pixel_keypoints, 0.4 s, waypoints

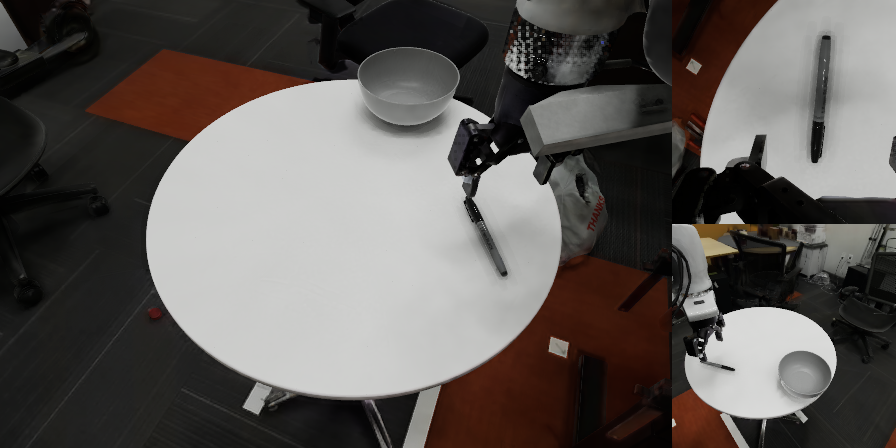R 206 -46 542, 4 63 78, -98 18 -9, 88. Camera 492, -3 -63 -78

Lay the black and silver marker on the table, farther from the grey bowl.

R689323499701435498619456499
